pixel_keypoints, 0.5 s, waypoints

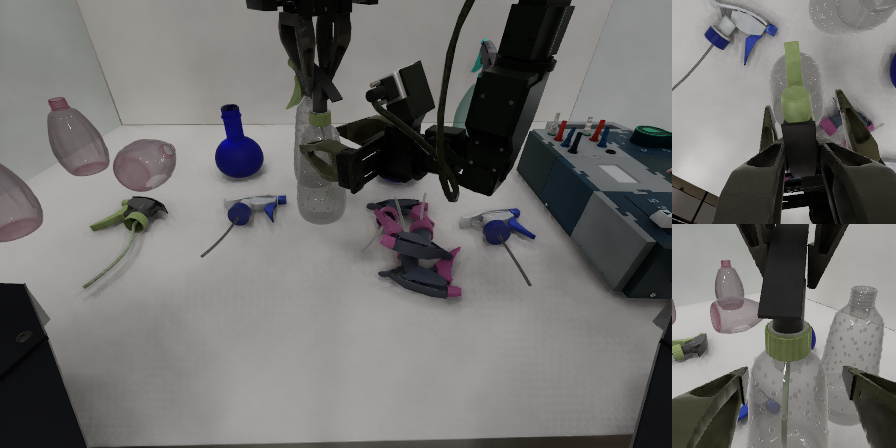R -13 -113 462, -76 -30 58, 64 -48 60, 67. L -20 -171 414, 1 81 59, 80 -36 48, 17. Camera 310, -1 -80 -60

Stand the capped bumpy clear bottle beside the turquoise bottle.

R567403501469393504509363498 L480118497490283493480288505
